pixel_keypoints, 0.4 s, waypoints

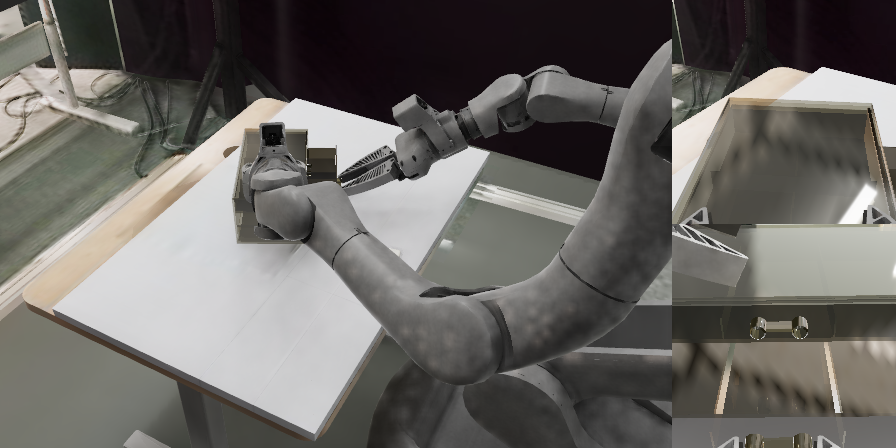R 21 -78 1273, -86 40 32, -1 -64 77, 33. L -113 -101 1202, -11 -22 97, 99 -7 10, 73. Camera 811, 1 -77 -64

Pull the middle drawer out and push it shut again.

R569399500514451502513429498 L439433500461417500413422500
